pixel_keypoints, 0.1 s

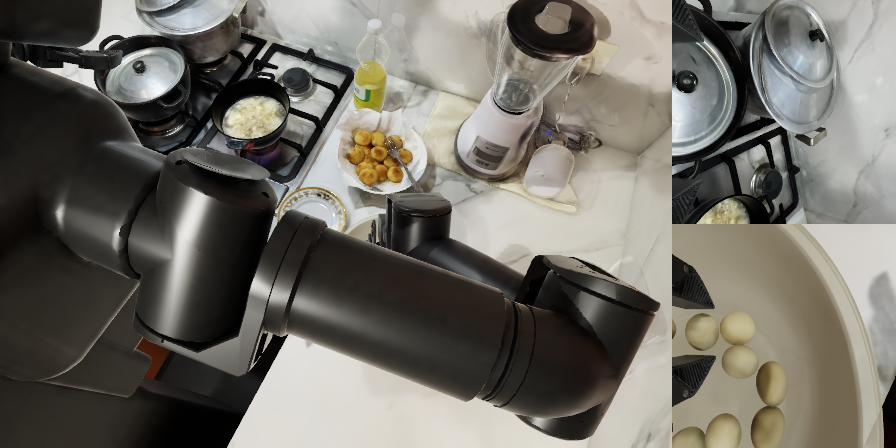R 108 169 855, 2 65 76, -2 -76 65, 39. L -456 -363 872, 51 -32 80, 78 57 -27, 103. Camera 870, -1 -44 -90

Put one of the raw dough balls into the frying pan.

R558580503554647506552611501
